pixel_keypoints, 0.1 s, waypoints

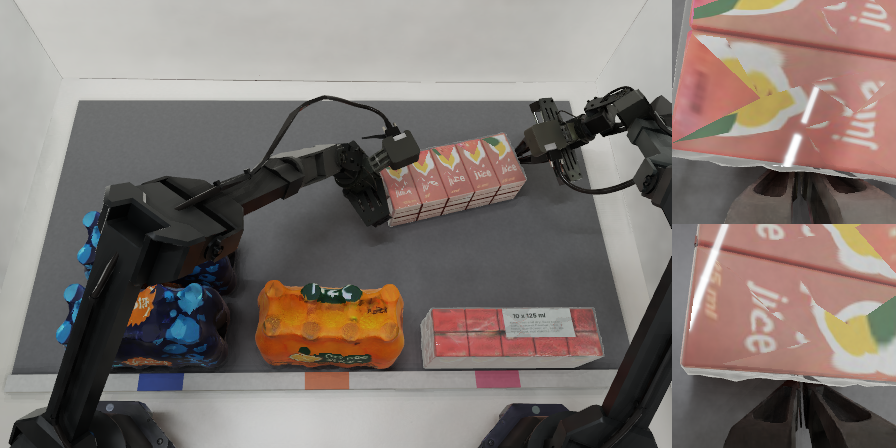R 330 -120 948, -57 27 78, -31 -95 10, 0. L 79 -45 922, 44 23 87, 35 85 -40, 0. Camera 852, 1 -42 -91

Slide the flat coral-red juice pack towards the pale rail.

R737364502679411502675396502 L518431489549468490545455490
